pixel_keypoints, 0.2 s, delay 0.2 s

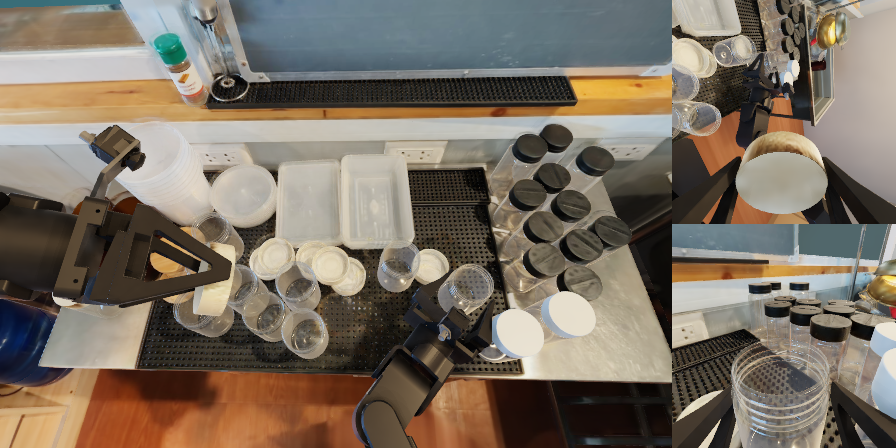R 200 102 503, 66 -67 34, 75 57 -33, 68. L -110 42 285, 87 21 44, 49 -23 -84, 60. Camera 576, -4 -45 -89

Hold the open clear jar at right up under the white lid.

R585690518603570519656627517 L196535501381566523368579481
